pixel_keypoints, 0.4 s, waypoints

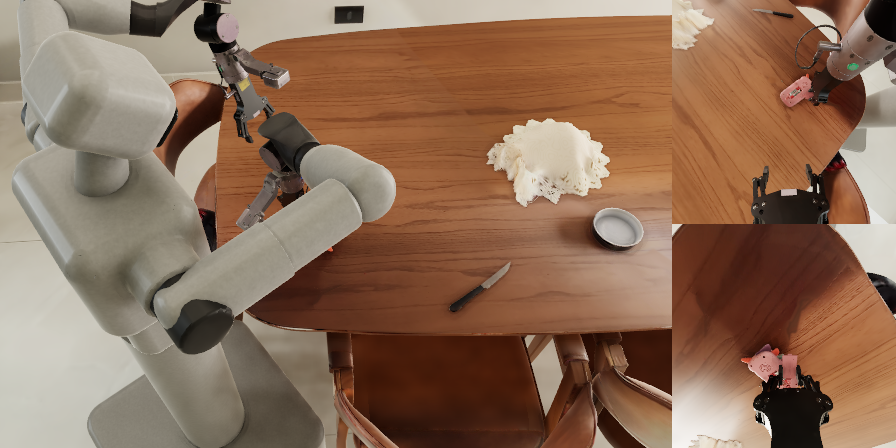R -87 -13 1382, 5 54 84, -76 -53 38, 23. L -179 -224 1411, 27 72 63, -60 64 -47, 70. Camera 1162, 0 -59 -81

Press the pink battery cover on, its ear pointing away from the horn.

R469438508479488510466481504 L405291500410375499437340501
